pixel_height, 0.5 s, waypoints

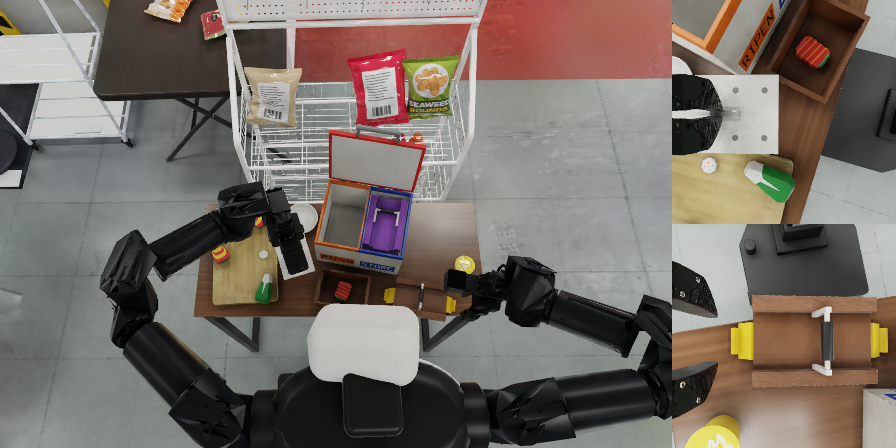R 335 1282 282, -17 99 3, 16 0 99, 47. L -129 1185 405, 2 100 -5, -96 1 -30, 7. Camera 1347, -1 93 38, 100 1 0

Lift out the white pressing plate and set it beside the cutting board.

R463305065500500500501 L295254100501521500493
